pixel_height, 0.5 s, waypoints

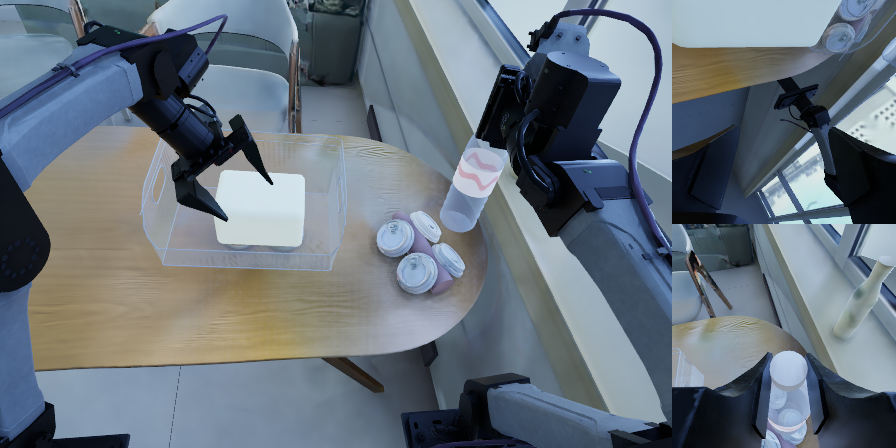R 289 332 517, 18 15 97, 98 -3 -18, 31. L -87 471 440, 60 80 1, 73 -55 40, 87. Camera 679, 9 76 64, 99 -12 0

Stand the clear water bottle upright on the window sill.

R590087372513523500469 L209176184565524546501
